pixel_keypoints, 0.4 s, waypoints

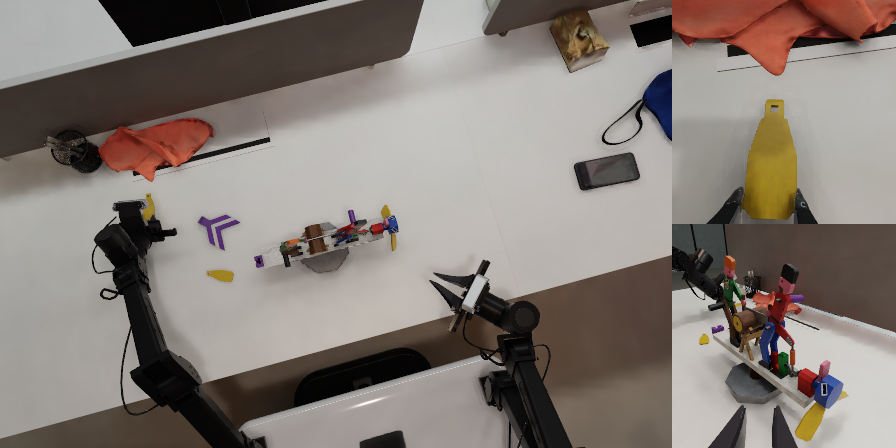R 219 120 1144, -87 -47 13, 48 -86 14, 16. L -474 -15 1331, -6 -57 82, 100 -9 1, 27. Camera 1353, 0 -16 -99

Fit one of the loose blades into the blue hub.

R650623499595595499605570500 L321516476335467472327469474
